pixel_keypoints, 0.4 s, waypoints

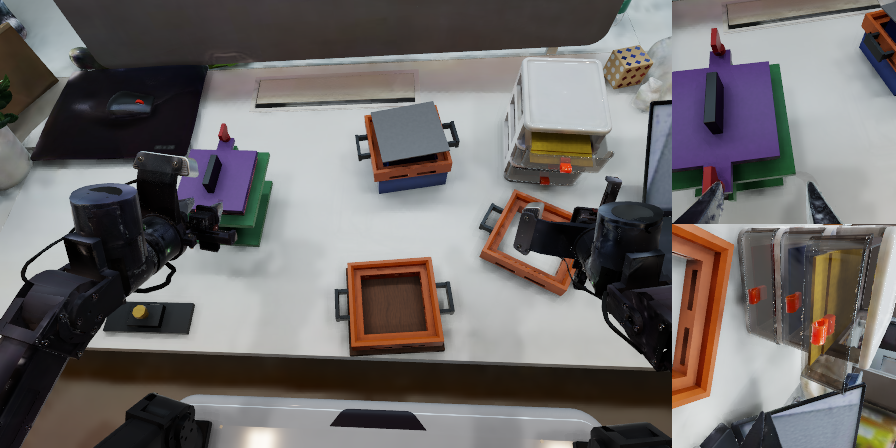R 373 -18 655, 23 -47 85, 2 -87 -49, 0. L -191 -25 620, 25 -43 87, 97 15 -21, 37. Camera 742, -11 -48 -87

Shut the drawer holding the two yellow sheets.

R771497542745450534749433535 L316533500387478499349470501
